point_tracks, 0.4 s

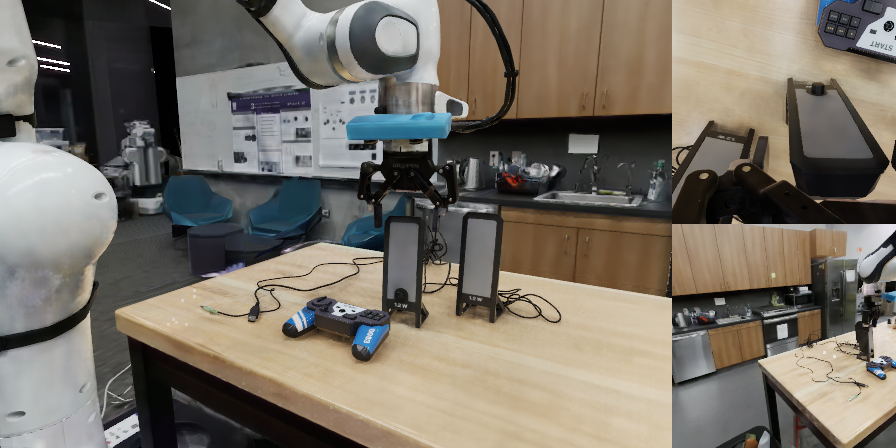R 109 10 699, 2 98 19, -91 -6 40, 84. Camera 305, -3 -98 -20
0: (407.3, 152.1, 0.676)
1: (440.1, 232.8, 0.678)
2: (374.3, 228.2, 0.720)

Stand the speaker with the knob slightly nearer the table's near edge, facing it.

0: (404.6, 159.1, 0.676)
1: (436.8, 239.5, 0.679)
2: (373.9, 234.8, 0.721)
